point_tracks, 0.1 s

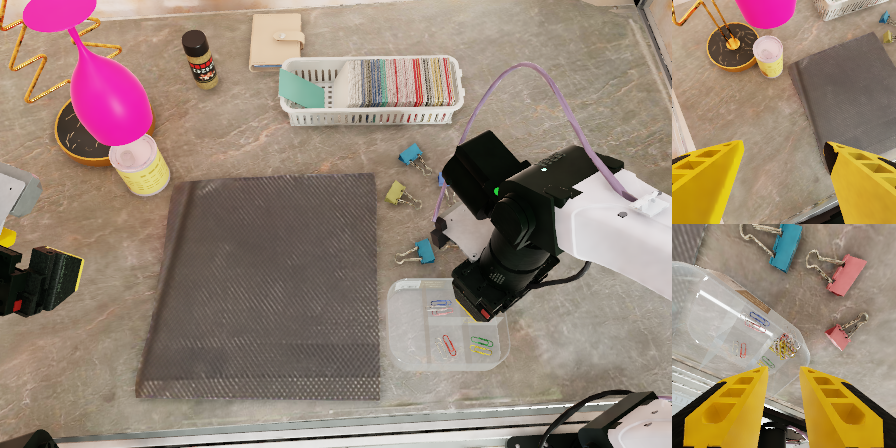R 186 85 668, 2 46 89, 79 -55 27, 30. L -322 30 591, 23 -11 97, 93 33 -18, 79. Camera 703, -1 -45 -89
0: (514.6, 253.2, 0.562)
1: (473.4, 306.2, 0.661)
2: (502.9, 282.1, 0.675)
10: (-67.5, 273.2, 0.475)
11: (75.9, 267.3, 0.582)
12: (-0.4, 236.5, 0.600)

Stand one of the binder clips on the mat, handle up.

0: (508.8, 231.4, 0.541)
1: (469.6, 293.0, 0.639)
2: (501.4, 261.2, 0.655)
10: (-67.5, 273.2, 0.475)
11: (76.1, 267.6, 0.582)
12: (-0.4, 236.6, 0.600)
